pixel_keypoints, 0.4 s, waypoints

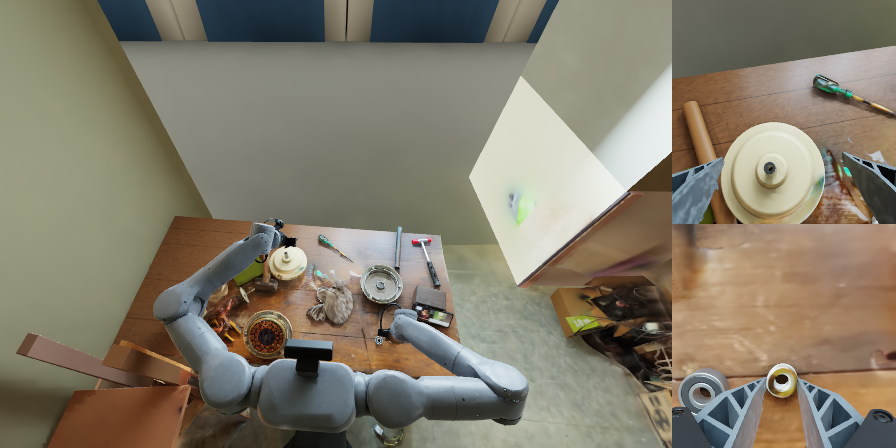R 233 482 1138, 0 56 83, 99 12 -8, 20. L -216 73 1162, 12 8 99, 97 18 -14, 82. Camera 1204, 1 -62 -78

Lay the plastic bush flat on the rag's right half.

R563659475554668476560670477 L440525500462529499437522501
